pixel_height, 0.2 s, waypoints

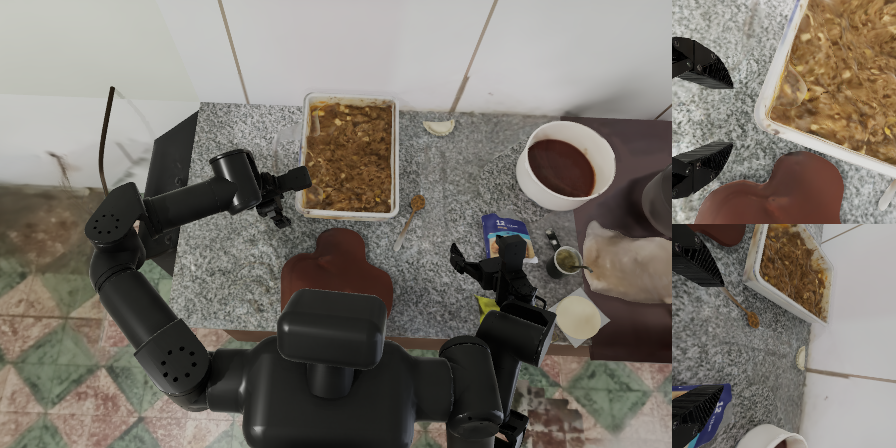R 350 1151 398, -18 59 79, 98 3 20, 105. L -138 1243 517, 20 97 16, 30 10 -95, 63. Camera 1356, 1 93 36, 100 -1 0

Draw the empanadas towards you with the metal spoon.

L272205103496508507501
